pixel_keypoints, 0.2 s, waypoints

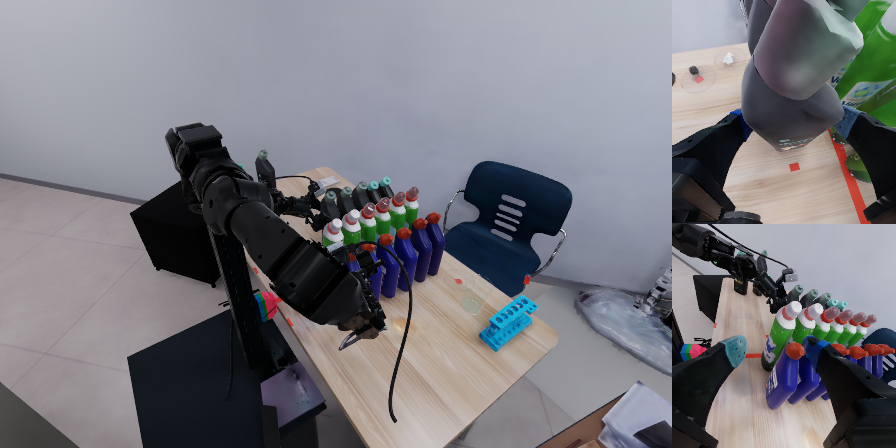R 3 68 749, -24 -49 84, 90 -43 1, 57. L -16 -26 1078, 81 20 56, 37 57 -74, 76. Camera 784, 0 -80 -60

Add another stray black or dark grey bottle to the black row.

R516596500485557500518533500 L463476500501502494489475506
